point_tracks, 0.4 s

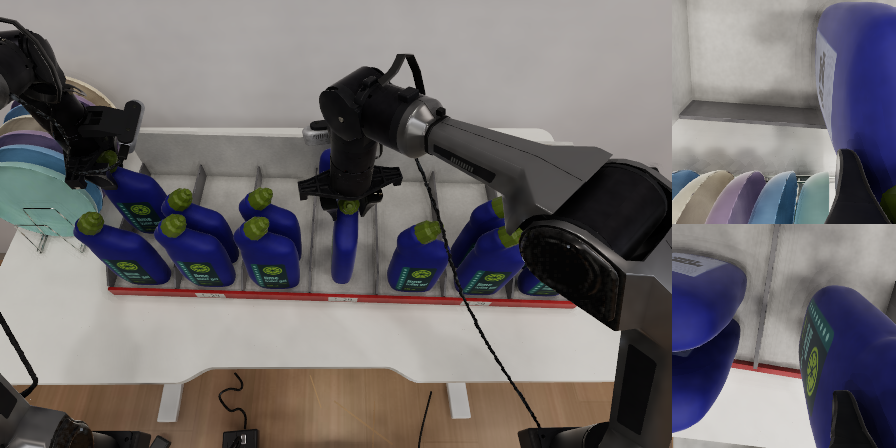R 18 -23 616, -2 50 87, 98 -15 11, 36. L -367 -82 649, -1 50 87, 6 87 -50, 35. Camera 725, 1 -51 -86
0: (351.7, 160.1, 0.512)
1: (329.6, 212.0, 0.613)
2: (365.2, 206.8, 0.619)
10: (69.2, 121.0, 0.545)
11: (107.8, 187.7, 0.635)
12: (115.1, 160.8, 0.663)

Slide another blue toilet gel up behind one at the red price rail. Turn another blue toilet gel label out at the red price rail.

0: (337.4, 178.1, 0.505)
1: (335.2, 229.6, 0.605)
2: (339.6, 218.9, 0.614)
10: (61.6, 141.3, 0.531)
11: (104.3, 197.6, 0.630)
12: (107.8, 187.3, 0.640)
